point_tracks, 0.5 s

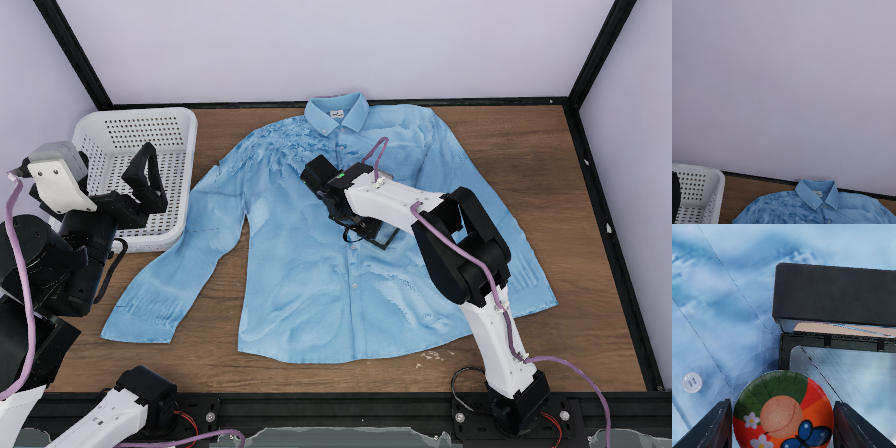R 63 -10 1079, 27 13 95, 86 41 -30, 42. L -276 -83 641, 9 -87 48, 96 -6 -28, 96. Camera 949, -2 -53 -85
0: (352.1, 210.6, 0.964)
1: (353.1, 213.4, 1.088)
2: (379.2, 225.6, 1.069)
10: (83.0, 242.9, 0.583)
11: (154.2, 152.4, 0.625)
12: (76.1, 161.7, 0.657)

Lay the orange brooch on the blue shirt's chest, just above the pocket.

0: (351.3, 176.0, 0.869)
1: (348.7, 181.9, 0.993)
2: (377.2, 191.3, 0.979)
10: (82.9, 242.9, 0.583)
11: (154.1, 152.3, 0.624)
12: (76.0, 161.7, 0.657)
